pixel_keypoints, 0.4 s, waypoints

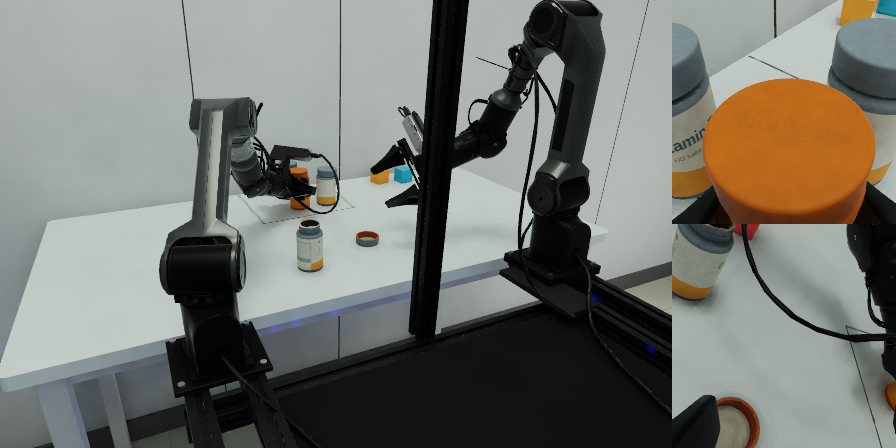R 101 -81 983, -89 41 18, -28 -82 51, 84. L -94 -88 1203, 42 7 90, 89 18 -43, 51. Camera 446, 0 -92 -40

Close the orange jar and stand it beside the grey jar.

R592444542553509510539475551 L440441503475453504455448501
